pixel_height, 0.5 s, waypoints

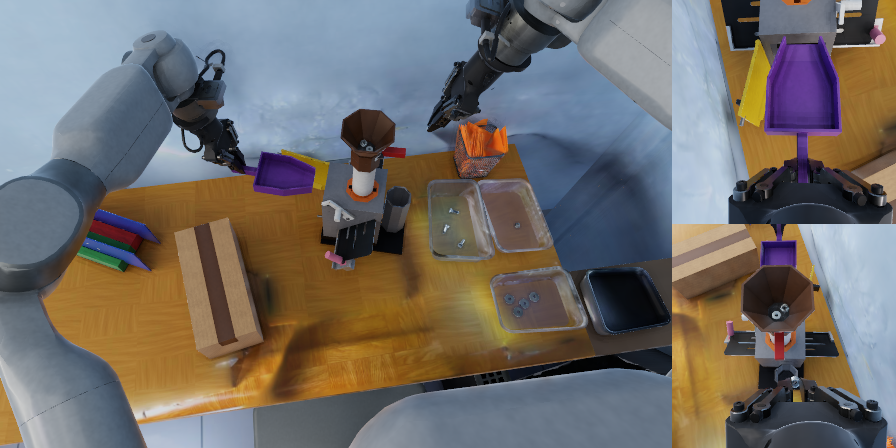R 164 621 494, -34 94 4, 12 1 99, 12. L -193 790 517, 28 96 0, -15 4 -99, 12. Camera 990, 0 90 44, 100 0 0

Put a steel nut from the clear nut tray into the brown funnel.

R376127377501496503496 L263194093494500493488
